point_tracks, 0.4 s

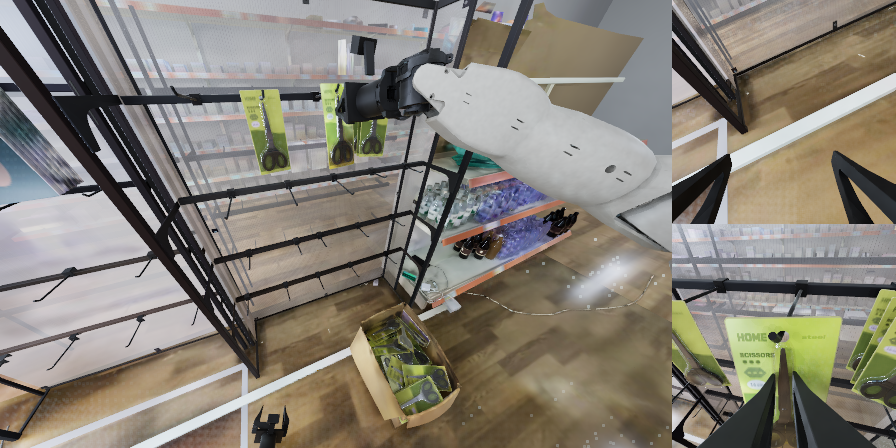R 13 -274 453, -55 -29 78, 83 -32 47, 15. L -268 793 804, -13 -23 97, 96 21 18, 89. Base. Head -9 35. Camera 1257, -1 -81 -58
0: (377.8, 98.8, 0.359)
1: (335.5, 110.6, 0.445)
2: (347.4, 110.1, 0.461)
10: (267.1, 448.0, 0.689)
11: (286.4, 409.8, 0.814)
12: (260.3, 408.9, 0.795)
base: (0.000, 0.000, 0.000)
head: (-0.155, 0.617)

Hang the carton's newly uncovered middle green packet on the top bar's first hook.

0: (374.3, 98.8, 0.362)
1: (336.2, 108.8, 0.451)
2: (343.0, 108.6, 0.460)
10: (267.1, 448.0, 0.689)
11: (286.4, 409.8, 0.814)
12: (260.3, 408.8, 0.795)
